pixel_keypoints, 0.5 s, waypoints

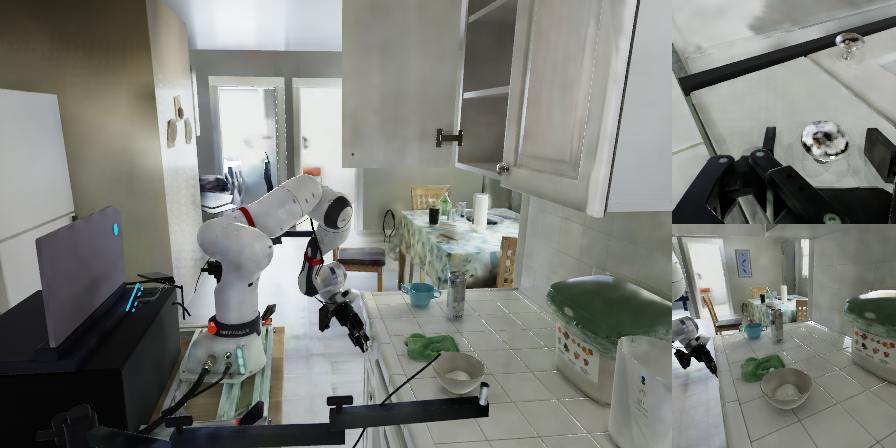R 104 426 1475, 48 63 -61, -4 71 70, 65. Camera 646, 0 -97 -24

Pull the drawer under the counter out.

R513643498530672496527692502
